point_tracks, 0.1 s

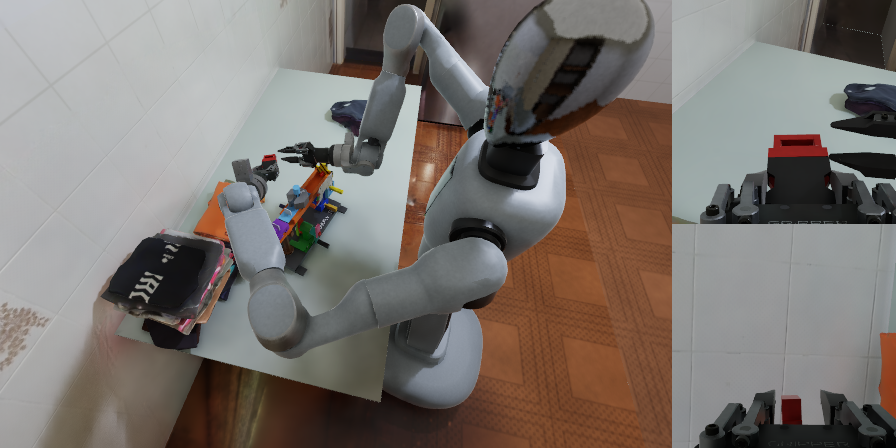R -183 -236 1064, -96 -7 26, 18 54 82, 34. L -224 -195 1039, 5 -48 87, 99 -10 -11, 48. Camera 1041, 0 -57 -82
0: (315.8, 155.2, 1.033)
1: (279.9, 148.8, 1.042)
2: (285.0, 160.3, 1.086)
10: (259.3, 178.2, 0.934)
11: (278.7, 164.1, 1.035)
12: (259.0, 166.5, 1.042)

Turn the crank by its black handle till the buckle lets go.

0: (318.3, 151.9, 1.017)
1: (282.9, 146.8, 1.038)
2: (288.8, 160.0, 1.079)
10: (257.0, 184.4, 0.919)
11: (272.4, 171.3, 1.023)
12: (265.2, 171.7, 1.026)
